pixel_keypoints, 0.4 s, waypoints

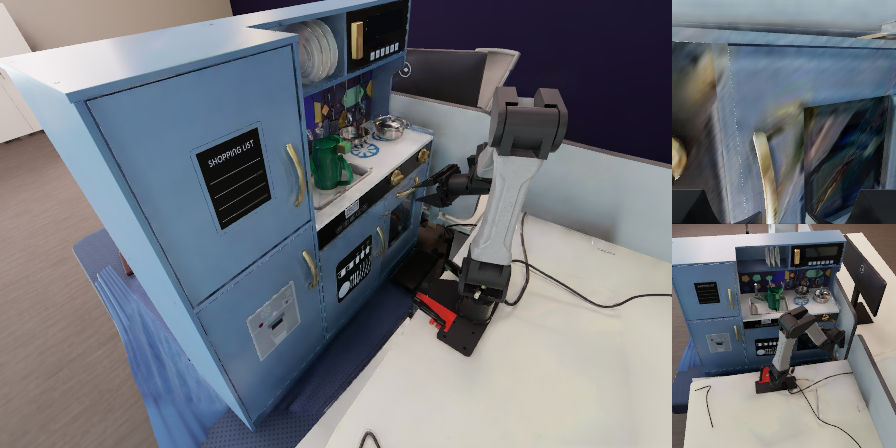R 230 -86 919, -61 -4 79, 36 88 33, 36. Camera 599, -6 -76 -65

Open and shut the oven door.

R612448510573439510578462507
